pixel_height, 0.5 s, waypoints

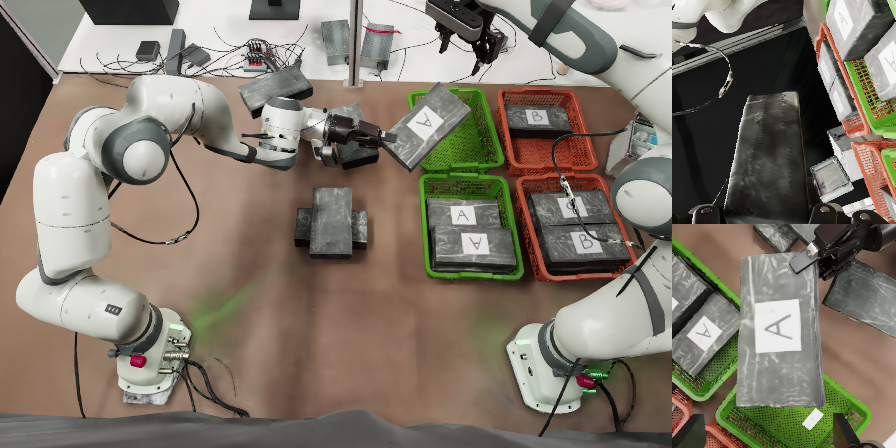R 269 610 705, 0 100 1, -67 -1 74, 88. L 139 810 641, 96 1 -28, 9 94 33, 49. Camera 1095, -1 90 44, 100 1 0

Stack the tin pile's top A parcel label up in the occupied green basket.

R457061492498498499499 L392141290462500511460
